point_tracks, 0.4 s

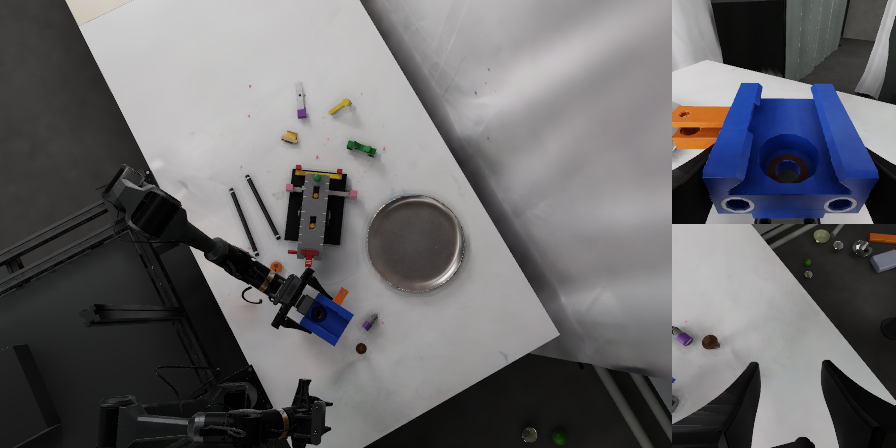R -24 423 1186, 66 16 74, -6 99 -16, 45. L -46 216 1307, 82 55 16, -53 83 -13, 88. Camera 1442, 0 -16 -99
0: (285.3, 422.4, 1.098)
1: (325.9, 400.9, 1.191)
2: (324.1, 431.5, 1.181)
10: (275.5, 286.5, 1.288)
11: (304.9, 332.0, 1.300)
12: (328.8, 293.9, 1.314)

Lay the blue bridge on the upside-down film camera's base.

0: (285.7, 421.9, 1.100)
1: (325.4, 400.3, 1.195)
2: (323.5, 431.3, 1.184)
10: (274.5, 286.9, 1.295)
11: (304.6, 329.6, 1.311)
12: (325.7, 296.8, 1.323)
